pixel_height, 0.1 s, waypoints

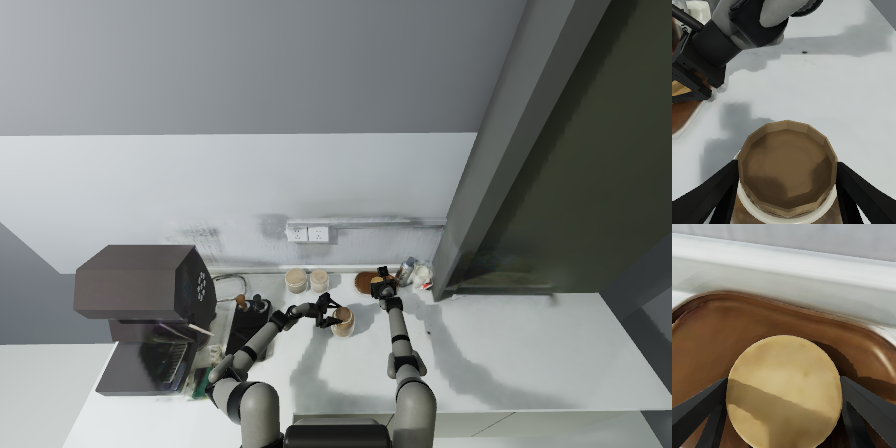R 198 1196 769, -17 61 77, 98 -1 22, 68. L 10 1105 570, 94 34 5, 6 -2 -100, 61. Camera 1227, 0 72 70, 100 0 0

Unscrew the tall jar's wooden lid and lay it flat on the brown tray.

R379284028500499500485 L339313127502500497490
